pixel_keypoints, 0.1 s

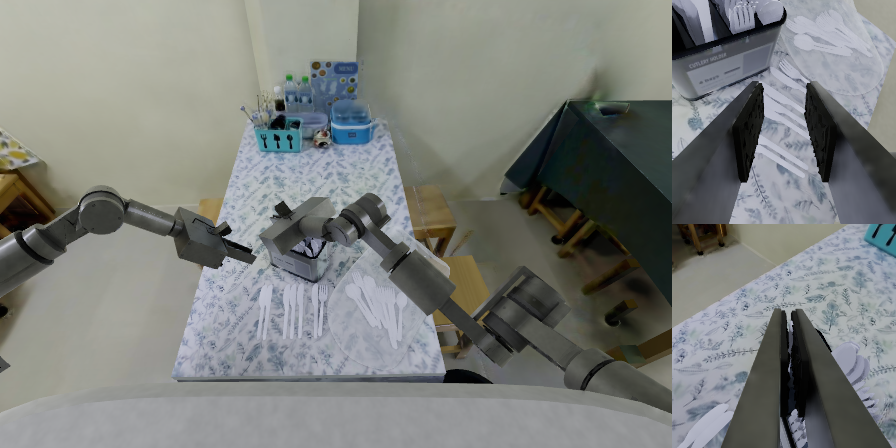R -160 -10 849, -55 -8 83, 71 -57 42, 2. L -216 77 785, 66 37 65, 50 43 -76, 24. Base. Head 0 49. Camera 868, 0 -66 -76

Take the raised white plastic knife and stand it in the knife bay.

R463514539442510537445505533 L367521500415554496409539503 B500500500 E500499
